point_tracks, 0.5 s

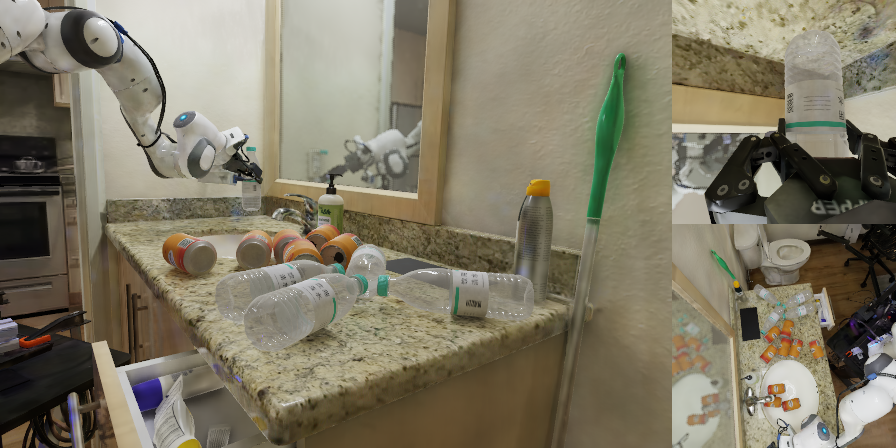R -282 -148 1394, 36 40 85, -90 -11 43, 62. Camera 211, 3 -99 -15
0: (231.7, 161.3, 1.293)
1: (262.1, 180.9, 1.377)
2: (242.3, 179.3, 1.412)

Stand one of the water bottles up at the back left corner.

0: (241.3, 173.1, 1.341)
1: (265.3, 190.8, 1.433)
2: (255.4, 189.9, 1.451)
